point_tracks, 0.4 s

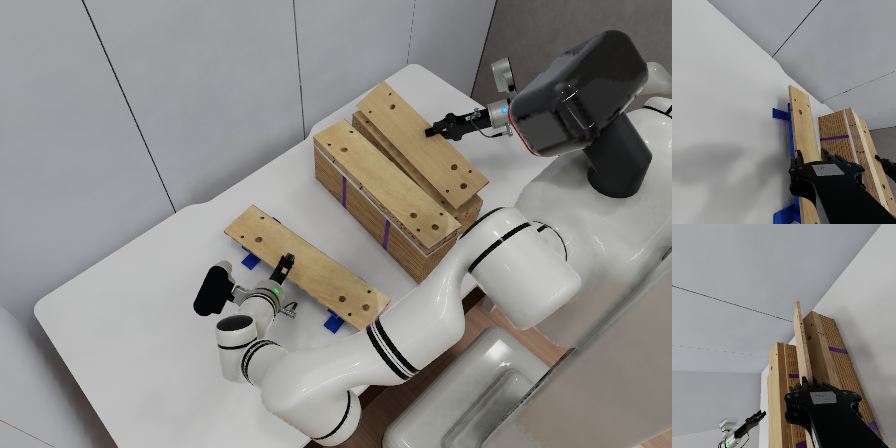R 217 -206 1215, -92 22 33, 38 31 87, 8. L -104 91 1060, 11 -24 96, 44 -86 -26, 39. Camera 1032, 0 -57 -82
0: (483.7, 119.2, 1.176)
1: (429.4, 131.1, 1.203)
2: (432.2, 136.8, 1.228)
10: (270.5, 291.3, 0.944)
11: (290.3, 257.0, 1.052)
12: (278.0, 281.7, 1.068)

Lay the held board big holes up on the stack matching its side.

0: (483.5, 118.3, 1.174)
1: (429.4, 130.8, 1.203)
2: (431.3, 134.9, 1.221)
10: (270.3, 292.8, 0.944)
11: (290.2, 258.6, 1.053)
12: (277.4, 283.7, 1.068)
